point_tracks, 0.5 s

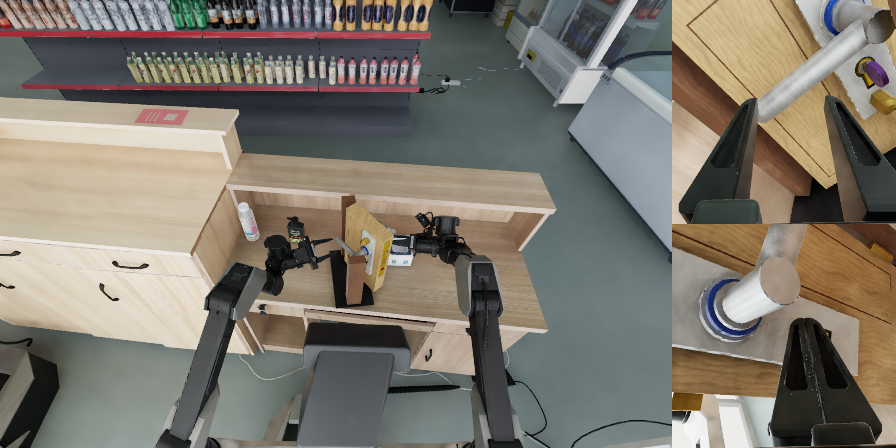R 188 60 1012, -91 -7 40, 39 19 90, 0. L -15 71 957, 92 -29 25, 32 94 -11, 37. Camera 1013, 0 -65 -76
0: (430.2, 245.7, 0.963)
1: (392.0, 241.8, 1.003)
2: (393.3, 242.6, 1.021)
10: (294.6, 258.9, 0.927)
11: (334.2, 255.4, 0.954)
12: (328.4, 238.2, 0.960)

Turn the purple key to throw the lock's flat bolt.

0: (430.2, 245.7, 0.963)
1: (392.0, 241.9, 1.003)
2: (393.3, 242.7, 1.021)
10: (294.6, 261.7, 0.939)
11: (334.3, 259.1, 0.956)
12: (328.4, 243.5, 0.980)
